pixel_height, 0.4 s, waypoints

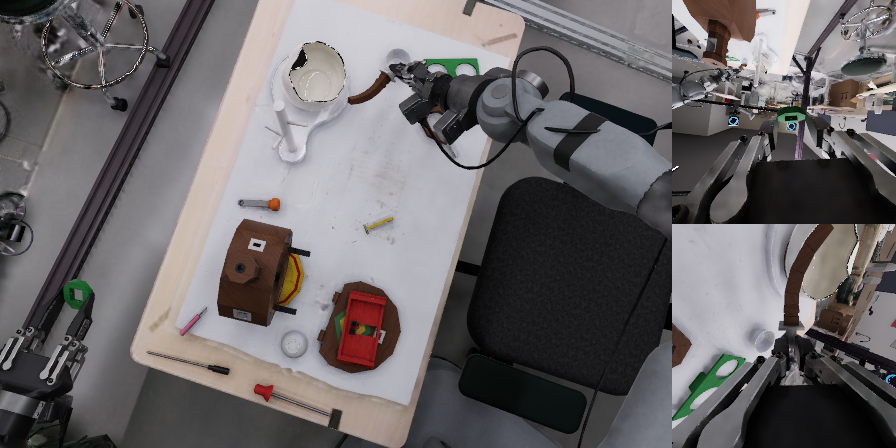R 121 924 434, -50 65 57, -57 -74 34, 12. L -333 648 -9, 23 36 90, -97 19 17, 37. Camera 1037, 1 99 13, 100 -1 0

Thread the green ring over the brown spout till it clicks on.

R390077107501496503488 L086313374494500496463
